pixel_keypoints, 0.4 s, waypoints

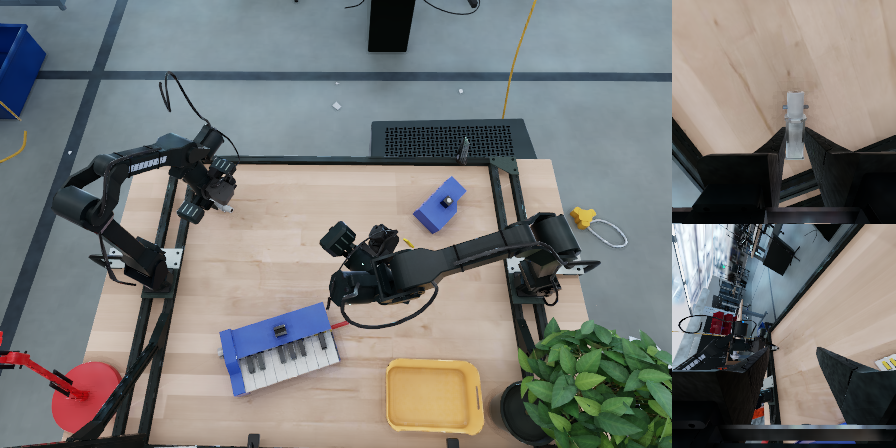R 9 30 867, -45 -49 74, 55 50 67, 54. L -323 -55 1103, 12 46 88, -45 81 -37, 20. Camera 1013, -2 -42 -91

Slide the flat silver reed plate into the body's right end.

R533570500494508498514534502 L382491413404534417409520413
